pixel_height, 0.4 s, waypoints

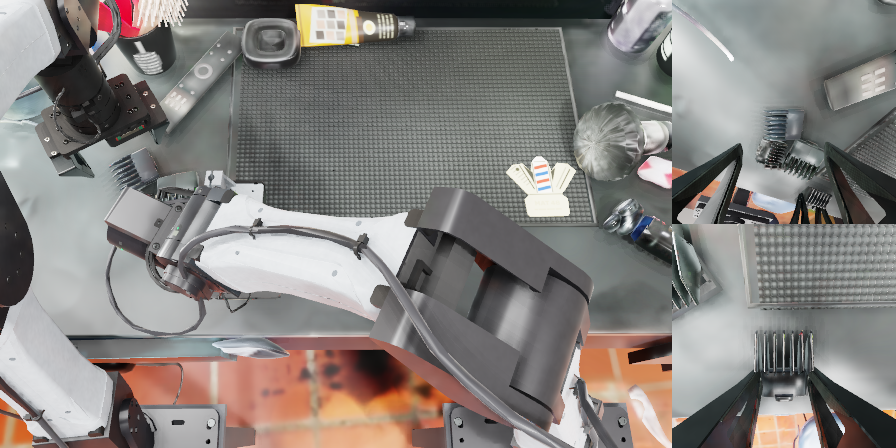R -107 682 186, 0 98 20, 100 0 1, 50. L -264 642 330, -1 100 -3, 85 3 52, 87. Camera 701, 0 94 34, 100 -1 0

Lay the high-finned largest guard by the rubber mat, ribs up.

R247273015500502500490 L120152058500500500501
